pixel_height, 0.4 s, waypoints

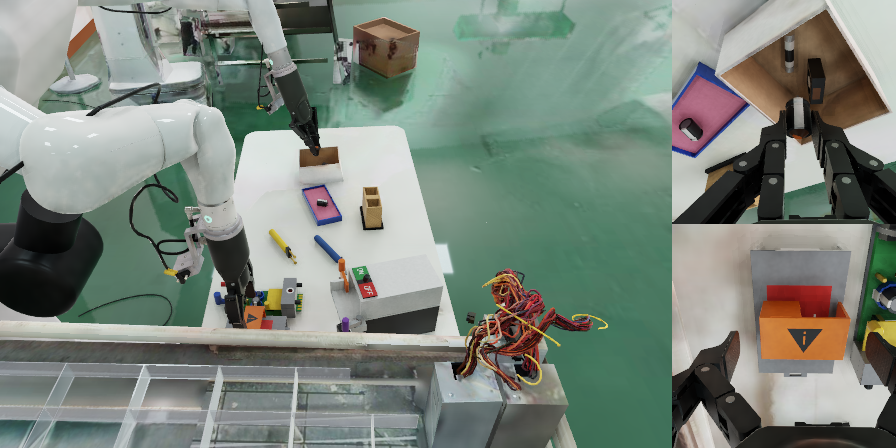R -187 783 650, 6 100 0, 3 0 100, 91. L -69 771 1280, 32 93 -15, 50 -3 87, 19. Camera 876, -1 64 77, 100 1 0

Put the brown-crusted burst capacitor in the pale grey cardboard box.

R248315092500500500501 L313160052500500500481
